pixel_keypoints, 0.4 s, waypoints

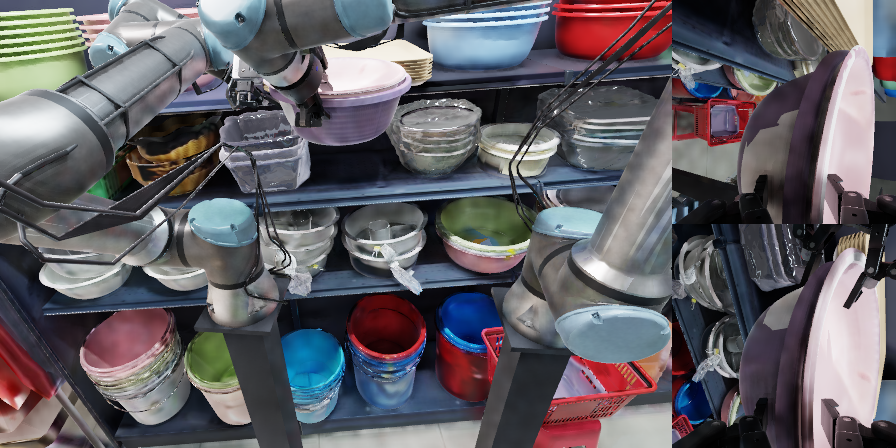R -21 -223 676, 29 1 96, 11 -99 -2, 47. L -110 -277 771, 87 36 34, 48 -77 -41, 51. Camera 559, -6 -84 -53

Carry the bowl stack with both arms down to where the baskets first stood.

R488379659505407634506387636 L416340616468366625461383602
